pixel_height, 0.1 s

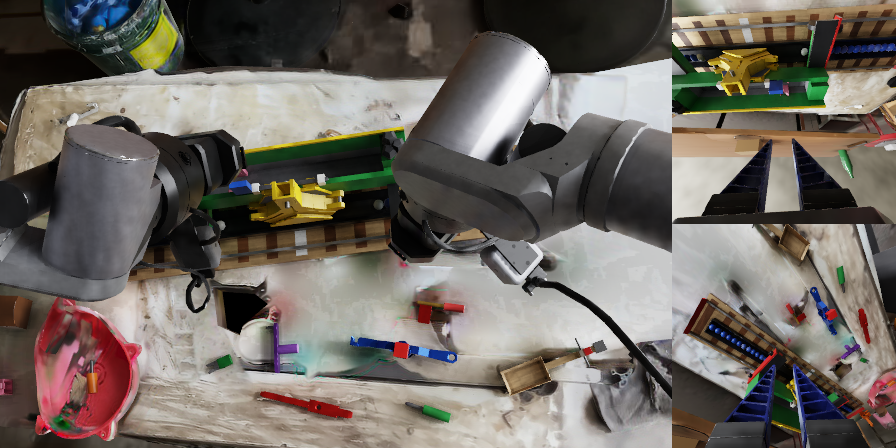R -14 709 182, -7 100 -5, -68 -8 -73, 27. L -262 655 287, -3 86 51, -100 1 -8, 31. Camera 855, -16 95 27, 99 17 0

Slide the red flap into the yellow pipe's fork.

R434265127503465498501 L203144200500498501499
